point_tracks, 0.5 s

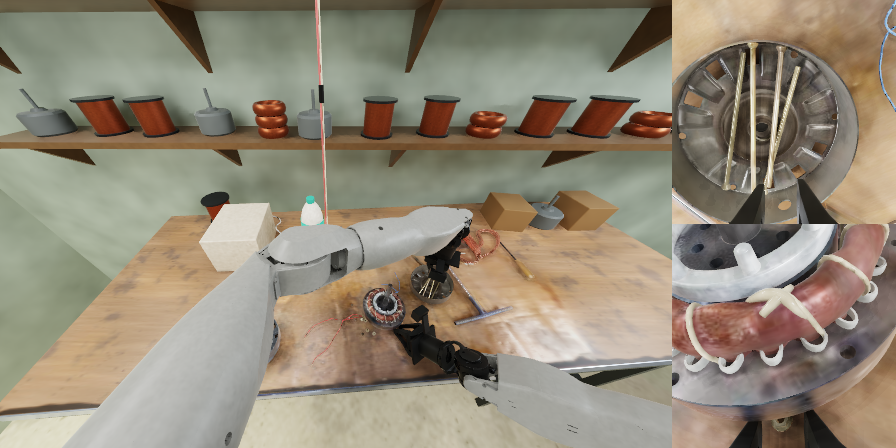R 198 332 626, -52 2 85, 84 -18 52, 21. L 329 158 680, 1 75 66, -88 -31 36, 16. Base. Camera 672, 0 -77 -64
0: (435.5, 350.2, 0.524)
1: (394.7, 333.3, 0.616)
2: (403.5, 327.4, 0.637)
10: (445.3, 246.7, 0.601)
11: (427.4, 268.6, 0.686)
12: (438.5, 272.7, 0.673)
base: (0.000, 0.000, 0.000)

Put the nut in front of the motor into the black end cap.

0: (433.8, 349.0, 0.528)
1: (393.4, 332.4, 0.620)
2: (402.3, 326.4, 0.641)
10: (445.4, 246.7, 0.601)
11: (427.2, 268.5, 0.686)
12: (438.6, 272.8, 0.673)
base: (0.000, 0.000, -0.001)
